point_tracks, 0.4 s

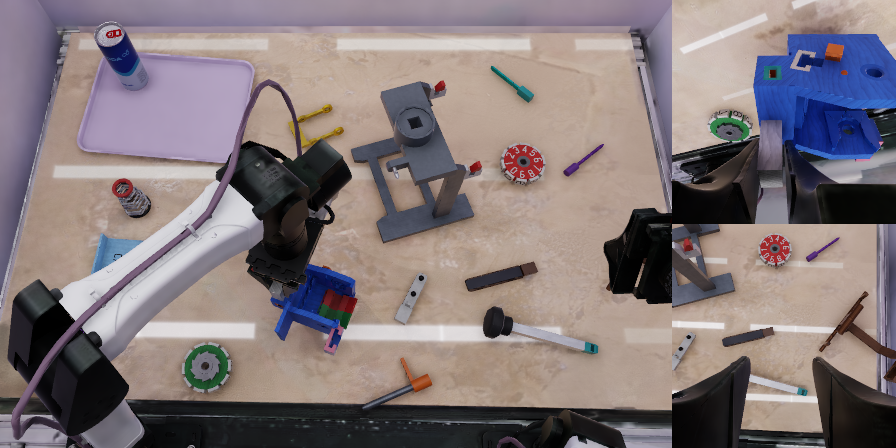R 344 24 652, -2 -55 84, 100 -4 -1, 50. L -75 81 794, 2 35 94, 93 33 -15, 16. Camera 907, -2 -37 -93
0: (694.3, 316.8, 0.552)
1: (606.5, 246.0, 0.653)
2: (668.4, 243.4, 0.652)
10: (270.7, 257.1, 0.682)
11: (293.9, 287.0, 0.792)
12: (270.1, 277.9, 0.797)

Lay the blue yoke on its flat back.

0: (694.4, 316.8, 0.552)
1: (606.6, 246.1, 0.653)
2: (668.3, 243.4, 0.652)
10: (283.6, 253.4, 0.691)
11: (295.1, 285.7, 0.800)
12: (285.3, 275.8, 0.806)
